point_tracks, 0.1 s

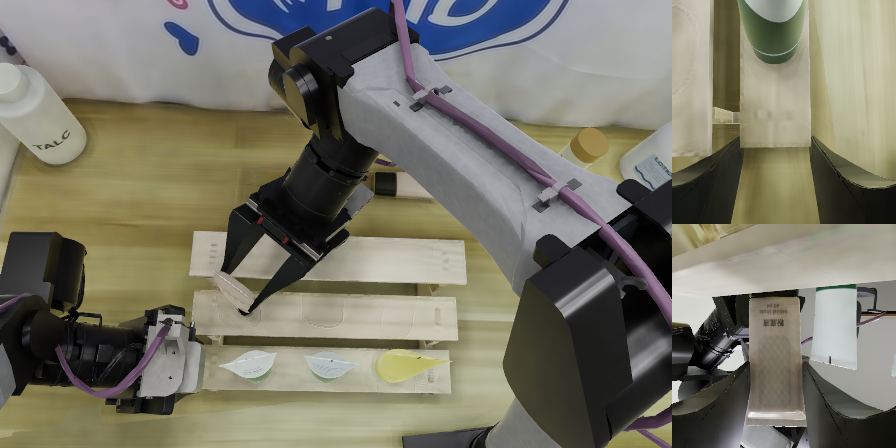R -85 56 491, -51 72 47, 77 62 -12, 36. L -161 160 588, 75 24 61, -3 94 -33, 48. Camera 658, 7 -32 -95
0: (307.3, 187.2, 0.435)
1: (223.2, 264.7, 0.495)
2: (268.3, 302.9, 0.488)
10: (80.5, 357.5, 0.514)
11: (189.3, 398.3, 0.576)
12: (196.4, 335.4, 0.599)

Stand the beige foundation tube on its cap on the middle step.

0: (309.6, 192.4, 0.449)
1: (233.9, 274.5, 0.507)
2: (269.0, 304.3, 0.499)
10: (80.4, 357.6, 0.514)
11: (189.9, 392.4, 0.578)
12: (195.7, 340.8, 0.597)
